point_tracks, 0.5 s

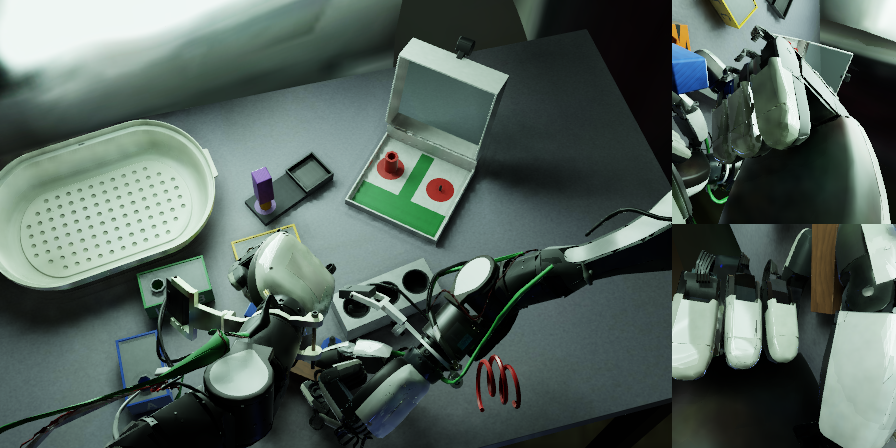R -25 187 1027, -52 21 83, 40 -80 45, 17, tips 42 94 67, 45 51 72, 24 75 5, 38 73 -10, 51 70 -25. L -87 106 936, -1 51 86, 39 -79 47, 21, tips 35 -92 74, 37 -45 76, 22 -73 12, 37 -72 -1, 51 -71 -14. Camera 1008, 0 -50 -87
0: (369.8, 369.3, 0.928)
1: (309.5, 389.1, 1.019)
2: (321.7, 362.9, 1.036)
3: (0.042, 0.094, 0.067)
4: (0.045, 0.051, 0.072)
5: (0.024, 0.075, 0.005)
6: (0.038, 0.073, -0.010)
7: (0.051, 0.070, -0.025)
10: (250.6, 269.2, 0.832)
11: (266.5, 303.3, 0.945)
12: (250.5, 334.1, 0.926)
13: (0.035, -0.092, 0.074)
14: (0.037, -0.045, 0.076)
15: (0.022, -0.073, 0.012)
16: (0.037, -0.072, -0.001)
17: (0.051, -0.071, -0.014)

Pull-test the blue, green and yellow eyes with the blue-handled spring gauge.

0: (368.6, 370.2, 0.929)
1: (313.6, 384.3, 1.025)
2: (320.4, 370.0, 1.034)
10: (257.1, 271.5, 0.831)
11: (269.0, 312.4, 0.939)
12: (260.2, 329.2, 0.929)
